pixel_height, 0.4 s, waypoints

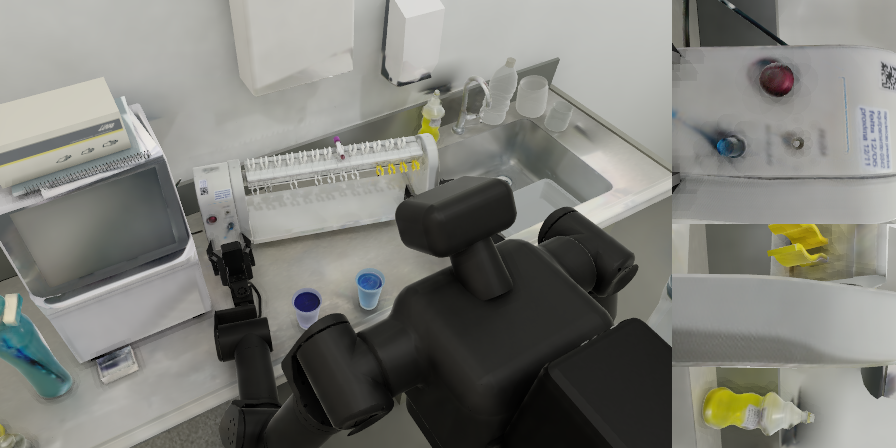R 243 1008 1097, -24 2 97, 97 0 24, 94. L -277 1024 898, -33 4 94, 94 1 33, 67. Camera 1100, 0 73 68, 100 0 0

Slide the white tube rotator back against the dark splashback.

R422183093500501501499 L230242074499501499499
